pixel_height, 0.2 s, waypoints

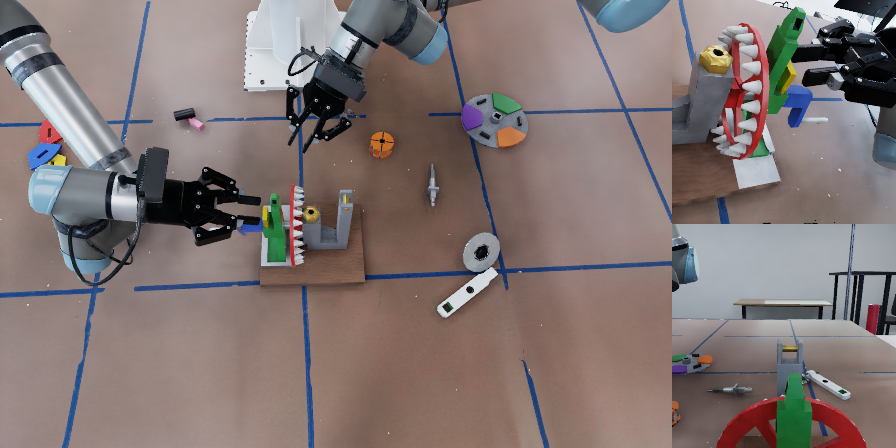R -113 654 334, 97 26 4, 4 0 -100, 36. L -41 677 494, -48 71 -52, -88 -39 28, 27. Camera 804, 4 90 43, 100 -4 0

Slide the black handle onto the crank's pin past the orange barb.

R242196202499500499541 L299143126501500501499
